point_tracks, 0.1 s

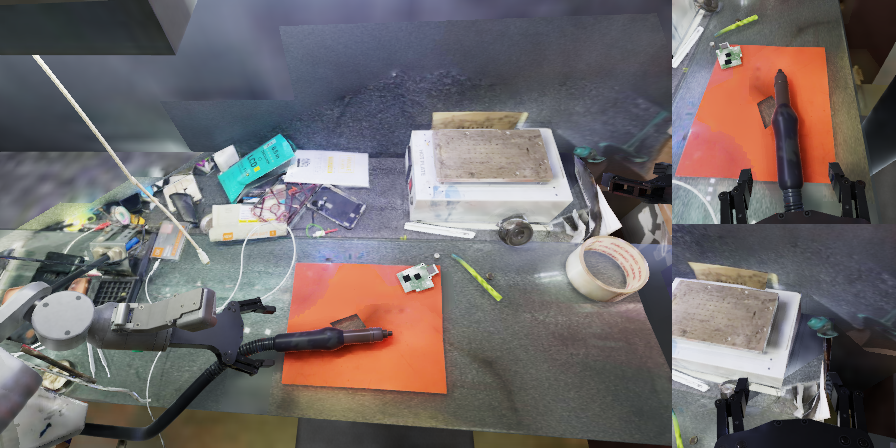R 422 -69 504, -13 -39 91, 98 -19 6, 72. L -104 171 550, 87 20 45, 6 86 -50, 72. Camera 631, -8 -50 -86
0: (734.4, 203.8, 0.395)
1: (606.1, 180.9, 0.502)
2: (667.4, 168.7, 0.507)
10: (184.7, 330.2, 0.495)
11: (266.6, 367.8, 0.527)
12: (268.7, 306.2, 0.573)

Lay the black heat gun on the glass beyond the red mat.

10: (189.8, 330.6, 0.501)
11: (270.4, 367.9, 0.532)
12: (272.3, 306.9, 0.579)
